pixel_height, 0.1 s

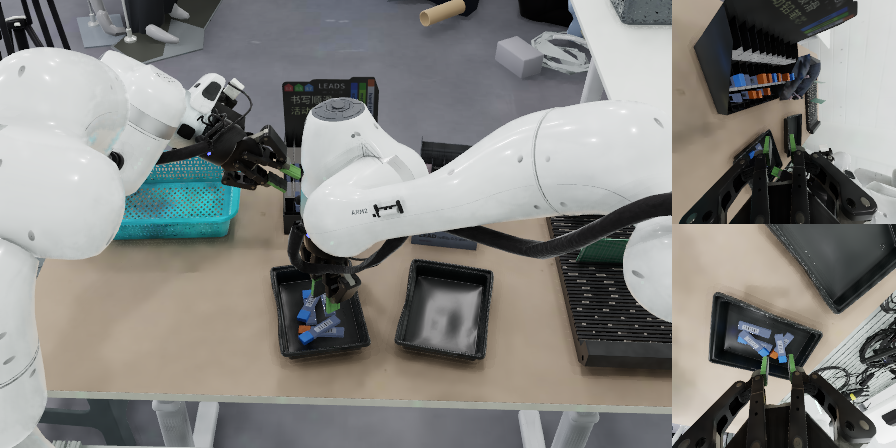R -15 889 802, -5 100 -2, 55 1 -83, 29. L -80 799 983, 79 61 5, 62 -78 -8, 27. Camera 968, 0 68 74, 100 0 0

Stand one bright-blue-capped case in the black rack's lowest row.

R322302074502494495501 L282179169497503490499
